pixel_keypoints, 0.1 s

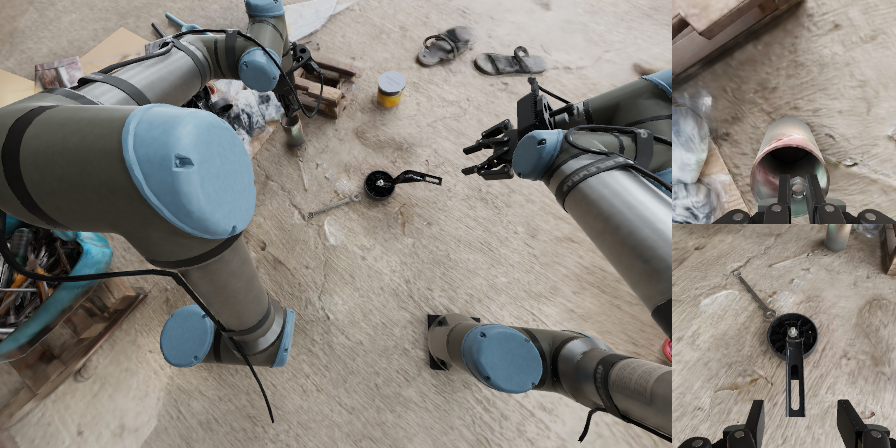R 321 -154 613, -60 12 79, 21 -93 30, 55. L -145 -345 790, 2 31 95, 59 76 -26, 14. Camera 770, -3 -31 -95

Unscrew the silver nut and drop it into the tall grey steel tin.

R690378497630427496631384500 L445289505455340506452334502
